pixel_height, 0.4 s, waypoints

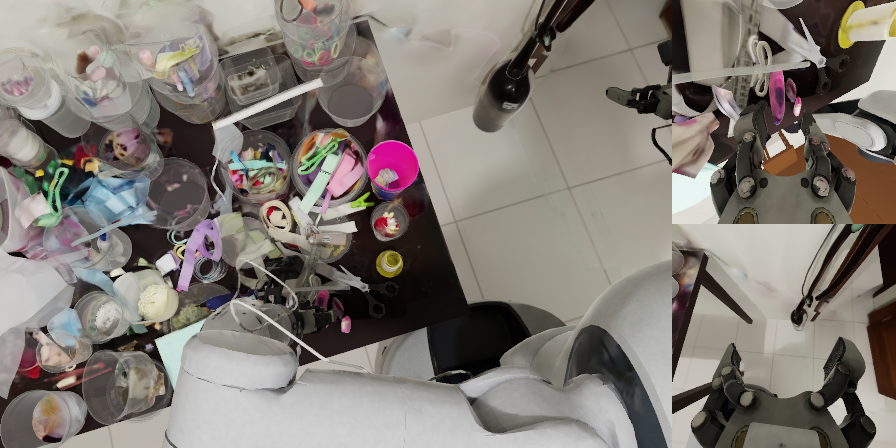R 553 827 454, -29 59 75, 93 -2 37, 121. L -29 977 29, 44 89 15, 89 -45 7, 44. Camera 1029, 0 98 21, 100 0 0

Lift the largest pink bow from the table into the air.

L325314051499500503501
